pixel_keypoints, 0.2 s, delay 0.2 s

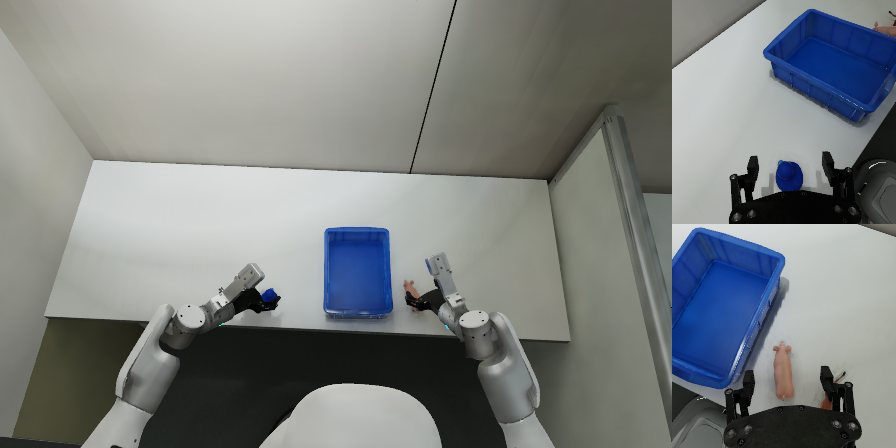R 220 165 1222, -26 -24 94, 92 -37 16, 71. L -176 162 1221, 54 -21 81, 66 70 -26, 71. Camera 1297, 1 -45 -89

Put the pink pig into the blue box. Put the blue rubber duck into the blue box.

R608622511572619514604597514 L387624504431627506410587509
